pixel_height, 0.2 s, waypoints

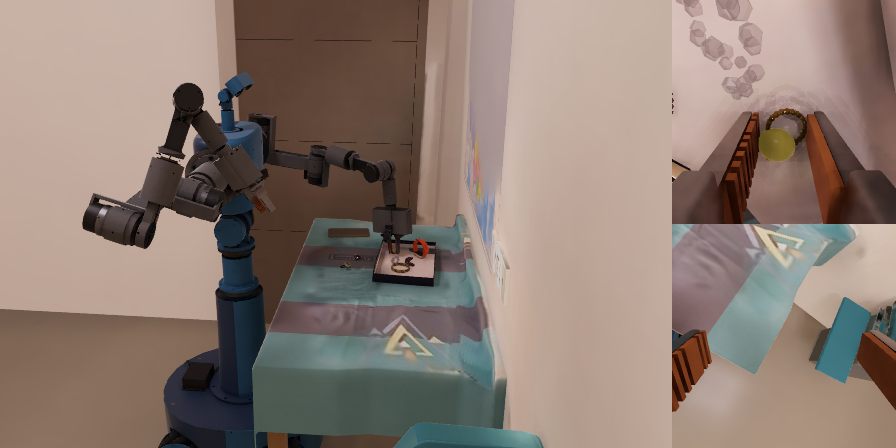R -166 436 1313, 56 82 -6, 39 -33 -86, 68. L 204 797 1919, 10 99 -7, -84 12 53, 21. Camera 818, 0 34 94, 100 0 0

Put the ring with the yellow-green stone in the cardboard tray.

R265207382 L394250021500500500499
